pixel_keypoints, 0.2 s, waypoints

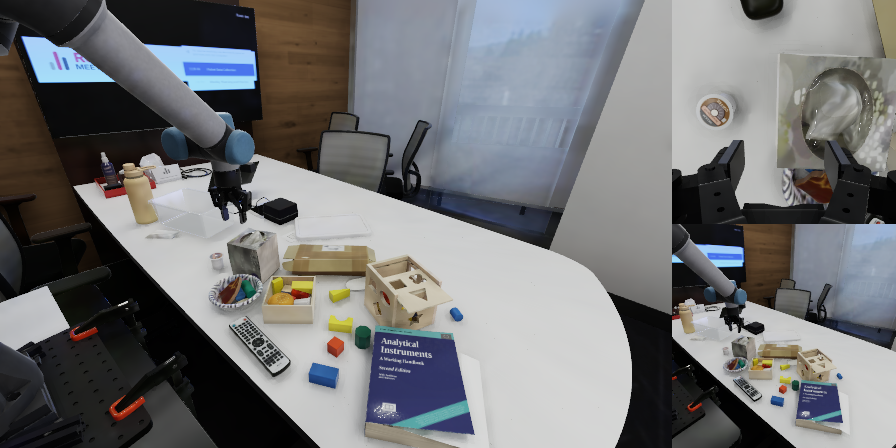R -315 -21 933, 0 90 44, 94 15 -31, 55. Camera 596, 0 -90 -44

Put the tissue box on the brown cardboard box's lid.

R400463543395512542417518540
